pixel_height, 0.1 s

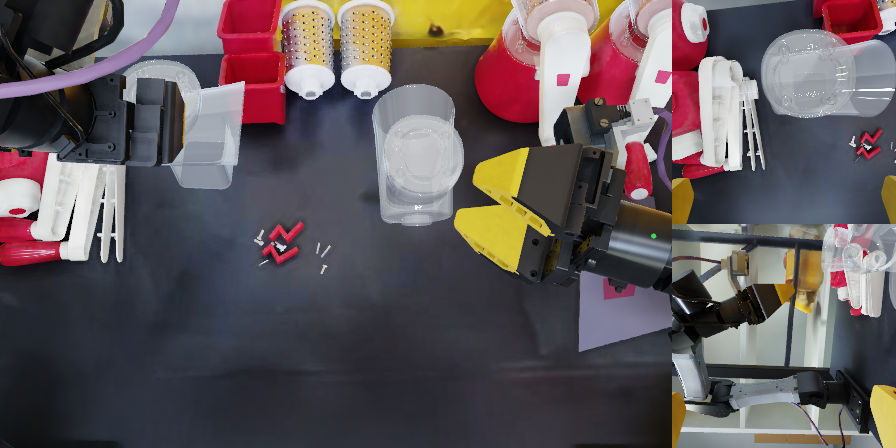R 107 495 217, -95 1 31, 3 100 8, 92. L -191 509 292, 4 90 43, 100 -1 -7, 92. Camera 726, 0 93 37, 100 0 0

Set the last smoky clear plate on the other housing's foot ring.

R480200231500500500501 L075138229509497501501
